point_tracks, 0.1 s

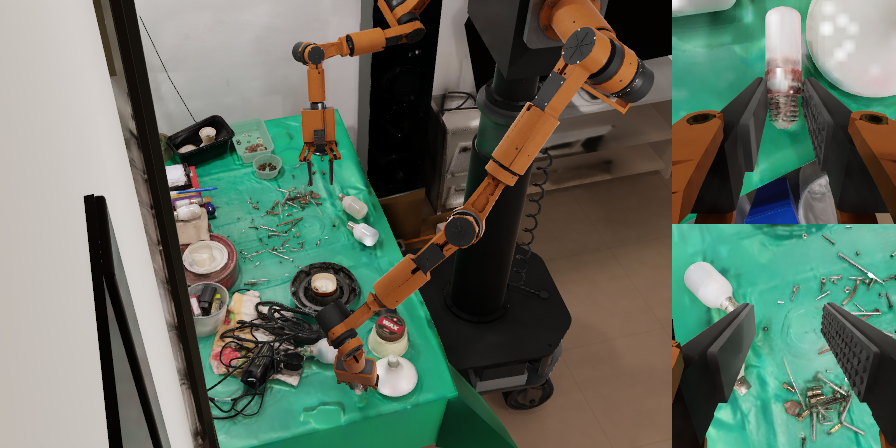R -39 -114 2187, 4 95 32, -100 6 -6, 44. L 52 360 1869, 8 39 92, 98 13 -13, 22. Base. Camera 1616, 0 -71 -70
0: (318.8, 135.5, 2.149)
1: (333.2, 179.8, 2.189)
2: (308.8, 181.2, 2.185)
10: (356.6, 372.8, 1.759)
11: (368.8, 386.4, 1.866)
12: (350.1, 383.5, 1.872)
base: (0.000, 0.000, 0.000)

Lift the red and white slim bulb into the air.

0: (318.8, 133.7, 2.144)
1: (333.3, 178.1, 2.184)
2: (308.8, 179.6, 2.180)
10: (348.8, 360.2, 1.758)
11: (358.0, 373.1, 1.867)
12: (343.6, 371.1, 1.870)
base: (0.000, 0.000, -0.001)
